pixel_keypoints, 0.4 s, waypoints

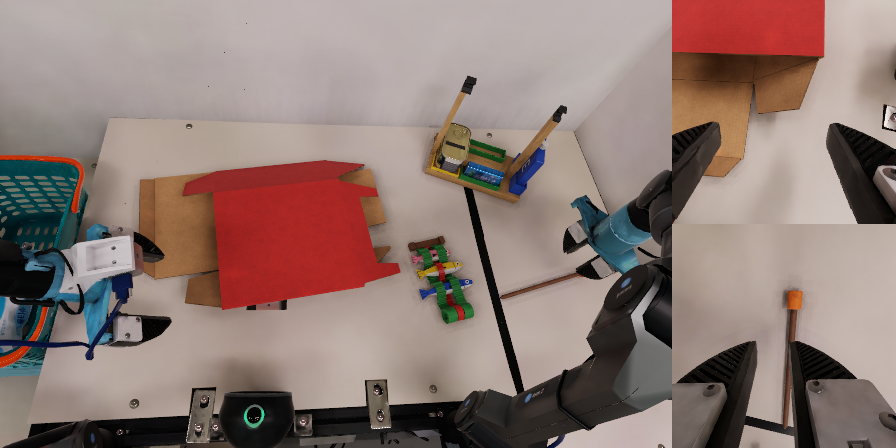R 453 64 757, 2 40 92, 35 86 -38, 28. L -276 100 623, 49 24 84, 24 89 -39, 92. Camera 711, 10 -47 -88

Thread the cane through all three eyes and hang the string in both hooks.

R781528504732548502747587496 L243582500325652498320545501
